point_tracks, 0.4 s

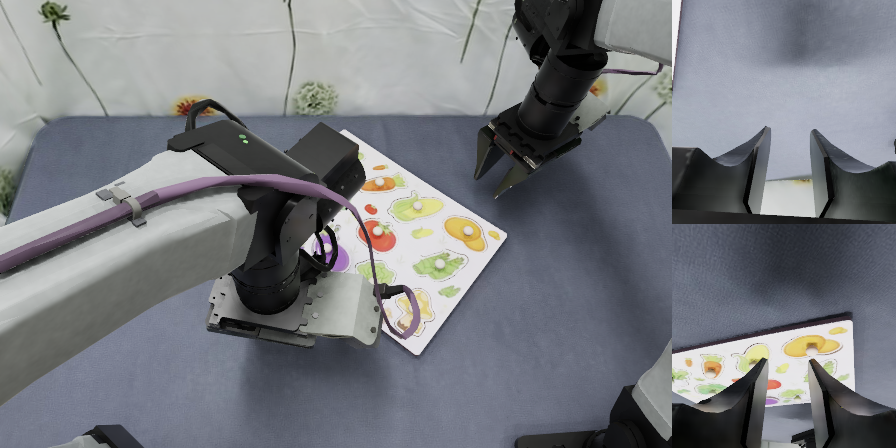R 214 -61 642, -5 52 85, 55 73 -41, 32. L -100 95 508, -5 52 86, -19 84 -51, 33. Camera 584, 4 -50 -86
0: (528.2, 115.7, 0.540)
1: (480.4, 165.9, 0.653)
2: (506.8, 192.4, 0.632)
10: (226.1, 262.6, 0.405)
11: (236.0, 336.0, 0.494)
12: (250.1, 290.1, 0.521)

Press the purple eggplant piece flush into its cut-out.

0: (550.7, 103.6, 0.518)
1: (495.7, 154.1, 0.633)
2: (523.7, 182.2, 0.613)
10: (226.1, 262.6, 0.405)
11: (235.9, 336.3, 0.494)
12: (250.2, 289.9, 0.522)
